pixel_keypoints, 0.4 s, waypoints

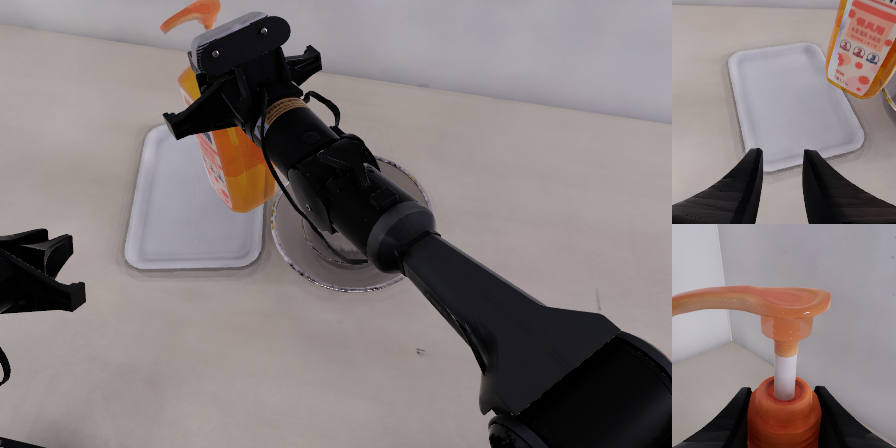R -126 -173 582, -57 -63 53, 82 -48 31, 34. L -287 22 562, 23 -37 90, 96 21 -16, 24. Camera 730, 0 -50 -87

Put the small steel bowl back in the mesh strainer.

R395337561330256556346245538 L123661515227561507185548507
